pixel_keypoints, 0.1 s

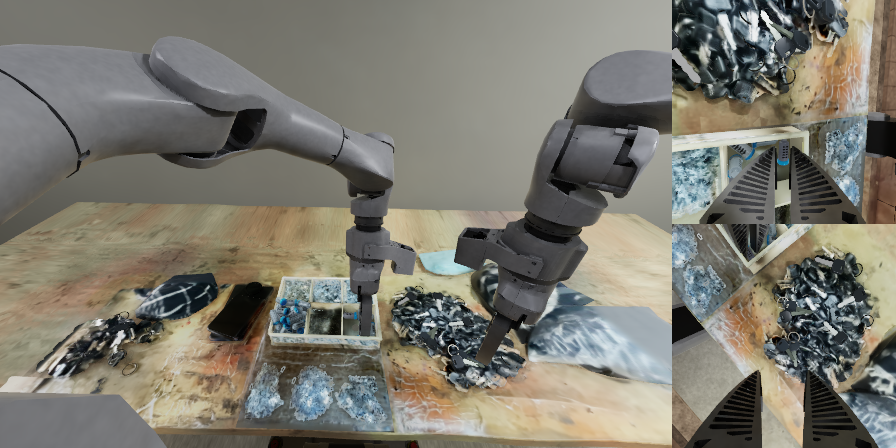R 268 208 475, 0 84 54, 63 -42 65, 58. L 62 239 596, -2 97 24, -3 24 -97, 17. Base. Camera 552, 0 -84 -54

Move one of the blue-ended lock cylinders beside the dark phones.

R676605500645703496657653503 L531589505529673500528654510 B500500500
